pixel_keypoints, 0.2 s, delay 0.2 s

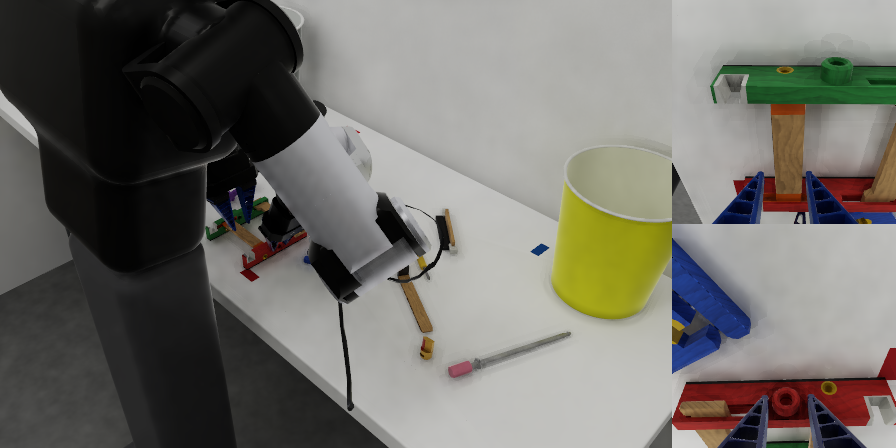R -104 38 1235, -22 58 78, -74 42 -52, 27. L -181 -4 1250, 13 86 50, 73 -43 54, 30. Camera 822, -1 -78 -62

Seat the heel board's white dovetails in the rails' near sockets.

R475445471473500472455513476 L417389504459458490441476509
